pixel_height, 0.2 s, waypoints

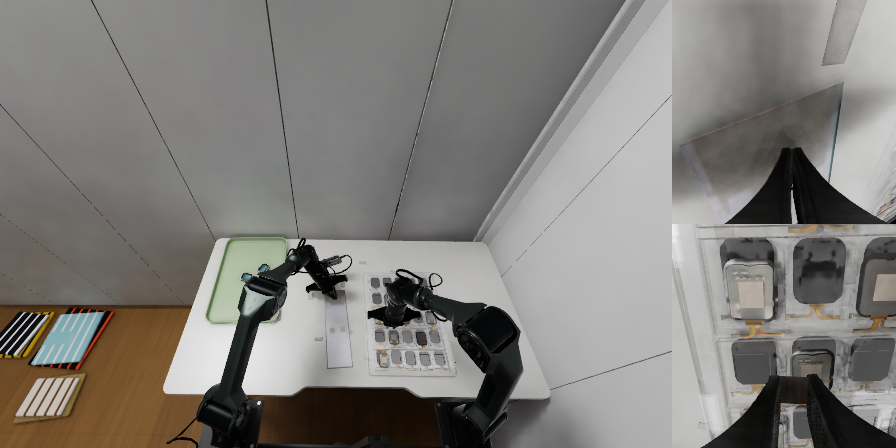R 194 909 341, 1 100 -5, 100 -1 -1, 15. L 10 960 467, 46 85 -25, 88 -47 5, 0. Camera 977, 1 76 65, 100 -1 0

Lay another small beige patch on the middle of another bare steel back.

R404323078504500501496 L334298004498500503500
